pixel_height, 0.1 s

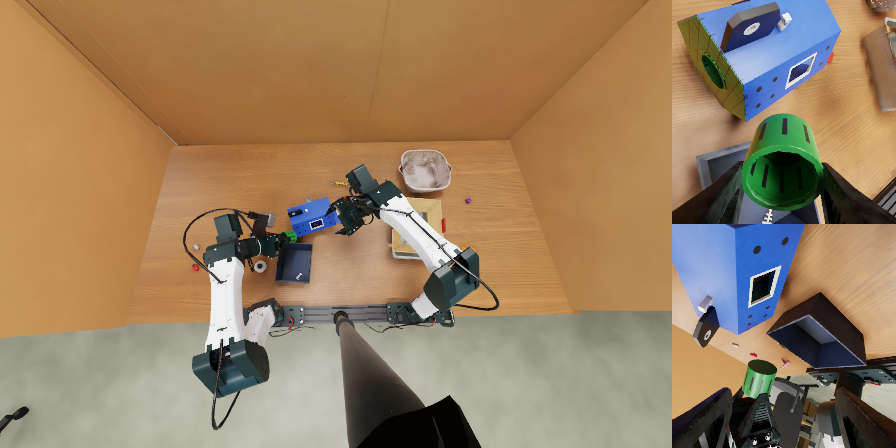R -9 703 263, -65 76 -9, 53 35 -77, 65. L -174 729 217, 56 71 42, 83 -48 -29, 43. Camera 896, 0 94 35, 100 0 0

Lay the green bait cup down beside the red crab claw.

R329221193515490490501 L270238175498493511457
